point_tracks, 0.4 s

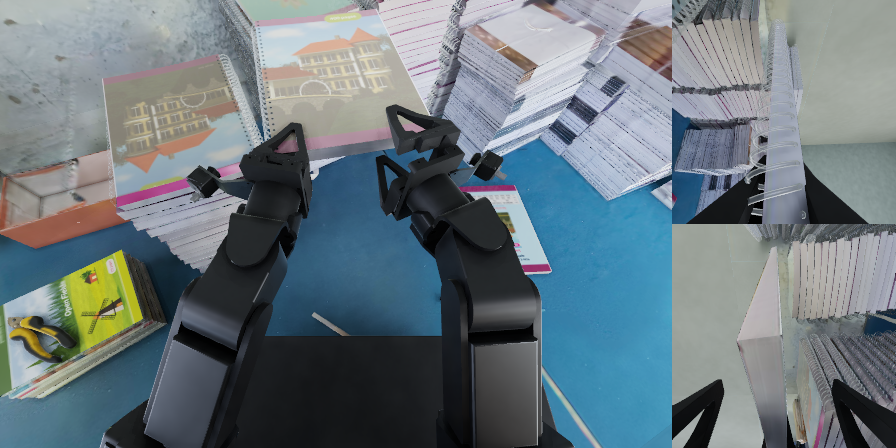R 70 -110 392, -43 -79 44, -2 49 87, 84. L -53 -113 388, 18 -88 44, 1 -44 -90, 20. Base. Camera 784, 0 -49 -87
0: (442.5, 210.5, 0.339)
1: (397.1, 106.8, 0.346)
2: (382.8, 166.1, 0.437)
10: (269.6, 217.5, 0.335)
11: (293.3, 125.6, 0.370)
12: (296.9, 147.3, 0.406)
base: (0.000, 0.000, 0.000)

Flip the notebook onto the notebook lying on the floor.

0: (426.2, 191.2, 0.354)
1: (379.4, 107.5, 0.380)
2: (373.1, 142.8, 0.433)
10: (269.6, 217.5, 0.335)
11: (294.2, 131.4, 0.379)
12: (296.0, 142.3, 0.397)
